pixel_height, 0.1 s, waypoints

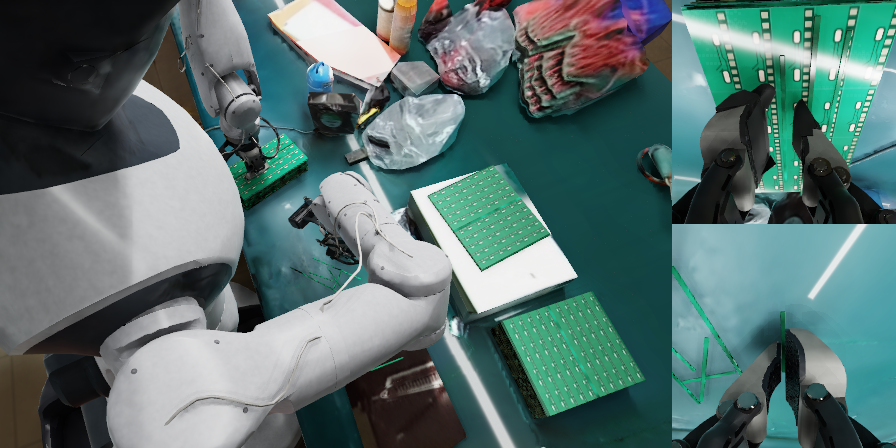R 15 957 417, 0 100 0, 64 0 77, 2. L -197 883 603, 0 100 1, -62 0 79, 10. Camera 968, 0 89 46, 100 0 0

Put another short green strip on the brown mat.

R342253014500501500498 L254169091500500500501
